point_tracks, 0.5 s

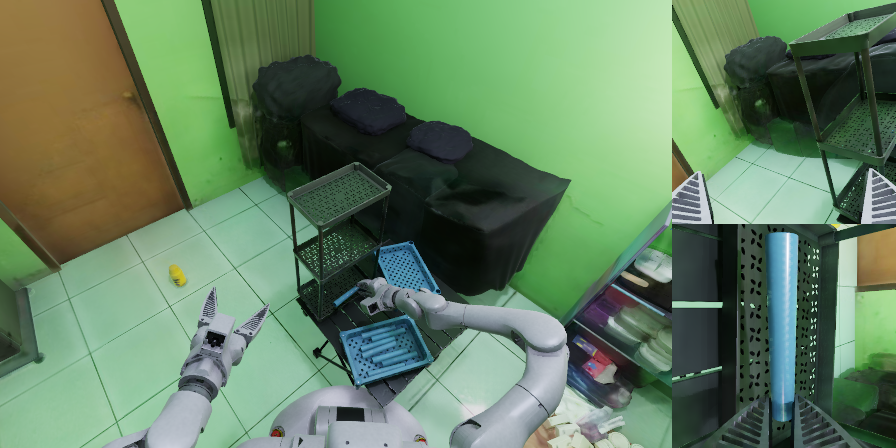R 89 245 1314, -47 2 88, -37 -91 -18, 15. L -224 178 798, 5 -44 90, 94 32 10, 119. Camera 1187, 2 -70 -72
0: (377.0, 292.6, 1.208)
1: (360.8, 291.5, 1.317)
2: (357.5, 283.5, 1.311)
10: (222.1, 338.1, 0.690)
11: (268.7, 308.9, 0.805)
12: (211.1, 291.4, 0.790)

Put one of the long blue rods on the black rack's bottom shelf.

0: (370.9, 288.5, 1.231)
1: (354.4, 285.5, 1.338)
2: (352.6, 281.0, 1.334)
